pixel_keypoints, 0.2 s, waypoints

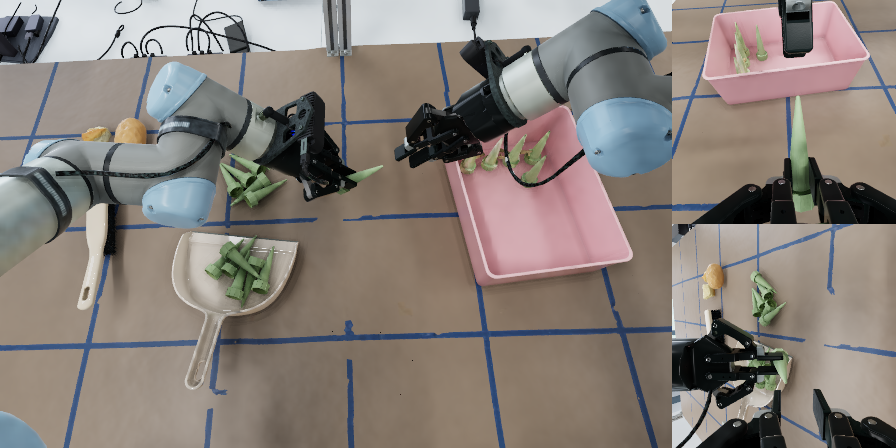R 112 -105 663, -66 33 68, 75 25 61, 32. L 21 -76 725, 72 28 64, -1 92 -39, 18. Camera 797, -5 -41 -91

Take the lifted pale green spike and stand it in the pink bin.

R634343491553391490573407488 L458396492516441493516426484
